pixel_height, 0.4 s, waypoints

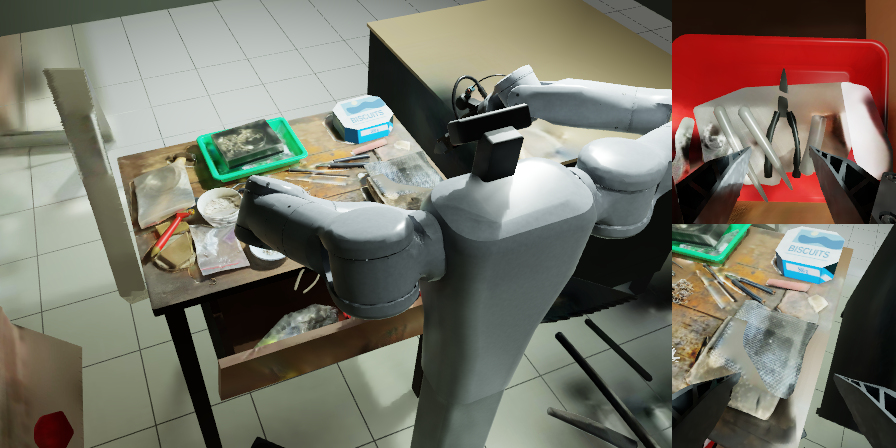R 257 833 1132, -41 79 45, 74 0 67, 78. L 126 1089 894, -10 97 24, 93 1 38, 49. Camera 984, 0 69 72, 100 0 0

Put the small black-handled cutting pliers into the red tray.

R449144151500500500501 L397271000501500500499
